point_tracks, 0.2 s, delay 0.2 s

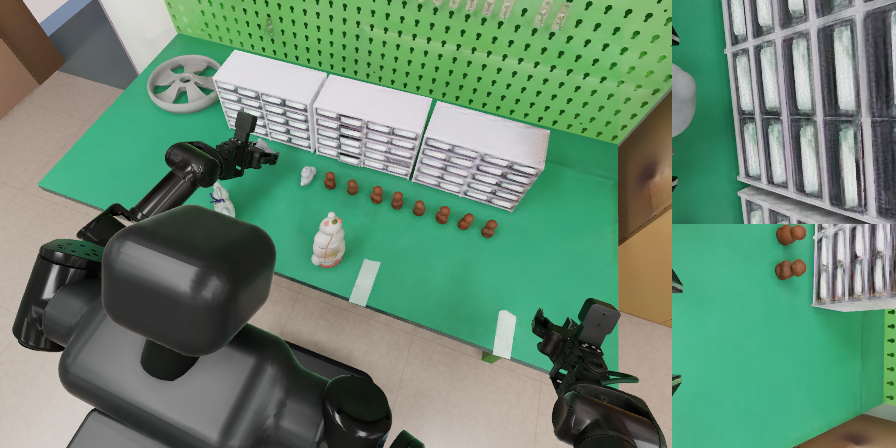R 479 211 854, 28 -29 91, 93 31 -18, 53. L -219 -230 1224, 38 -30 88, 88 41 -24, 81. Camera 1040, 0 -50 -87
0: (567.9, 352.3, 0.744)
1: (536.3, 313.9, 0.860)
2: (570.4, 325.7, 0.847)
10: (244.7, 156.5, 1.119)
11: (280.2, 157.0, 1.212)
12: (253.6, 145.3, 1.236)

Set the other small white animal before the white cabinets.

0: (567.8, 352.3, 0.744)
1: (536.1, 313.8, 0.860)
2: (570.6, 325.7, 0.847)
10: (261.9, 170.6, 1.187)
11: (289.4, 168.0, 1.284)
12: (274.7, 161.3, 1.299)
